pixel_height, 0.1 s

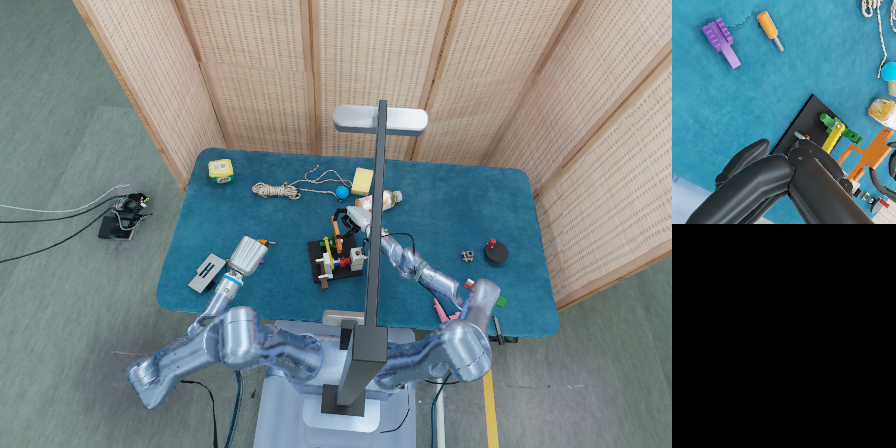R 26 1146 599, -91 38 -19, -23 -6 97, 49, tips -35 94 119, -52 131 136, -52 87 95, -55 85 65, -70 83 53. L -215 1118 498, 38 86 34, 53 -50 68, 25, tips 21 100 114, 44 116 137, 38 76 82, 48 74 63, 62 70 51. Camera 1297, 2 88 47, 100 -2 0

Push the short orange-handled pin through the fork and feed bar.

R339228151500500499451t500500500 L262252178500500500506t500500499i500499500l500500500
